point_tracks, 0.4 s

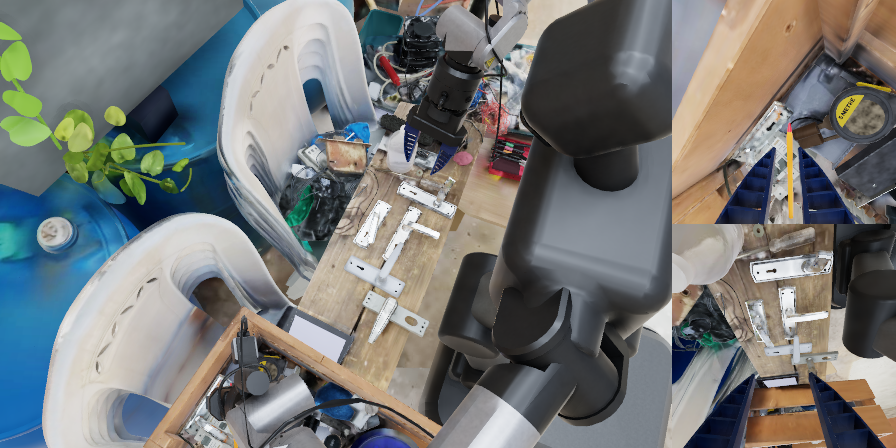R 177 -125 1225, -20 68 71, 83 50 -24, 53. L -193 325 1119, -34 16 93, 94 -5 35, 22. Camera 1295, 0 -38 -92
0: (439.7, 117.1, 1.140)
1: (406.0, 155.5, 1.234)
2: (436.3, 172.1, 1.216)
10: (246.8, 402.8, 1.008)
11: (245.1, 393.7, 1.127)
12: (223.3, 397.1, 1.112)

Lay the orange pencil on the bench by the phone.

0: (439.8, 117.2, 1.140)
1: (405.8, 155.4, 1.234)
2: (436.5, 172.2, 1.216)
10: (245.2, 402.5, 1.028)
11: (244.0, 393.5, 1.147)
12: (222.3, 396.6, 1.133)
